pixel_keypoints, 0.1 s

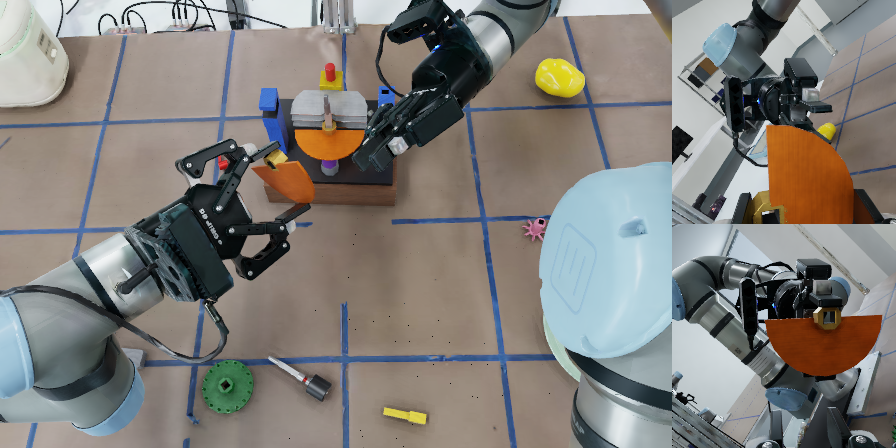R 40 -74 555, -67 70 -26, -48 -13 87, 33. L -52 -51 542, 74 -51 43, 41 86 31, 70. Camera 802, -5 -42 -91

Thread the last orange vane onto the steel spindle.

R601302500550403496523402503 L394561503504521486477427487
